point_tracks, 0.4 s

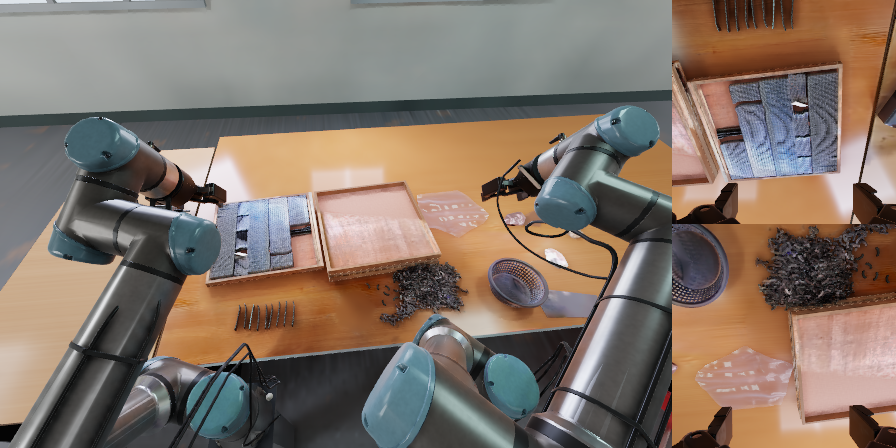R 409 -66 724, -6 23 97, -100 2 -7, 87. L -318 -47 691, 0 19 98, -100 5 -1, 88. Camera 925, -1 -64 -76
0: (535.4, 179.2, 0.607)
1: (520.8, 197.1, 0.727)
2: (479.5, 197.7, 0.720)
10: (175.2, 188.3, 0.574)
11: (179.7, 205.2, 0.691)
12: (225.2, 203.0, 0.692)

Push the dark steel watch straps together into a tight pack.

10: (186.3, 200.3, 0.619)
11: (187.9, 220.3, 0.731)
12: (230.7, 211.7, 0.738)
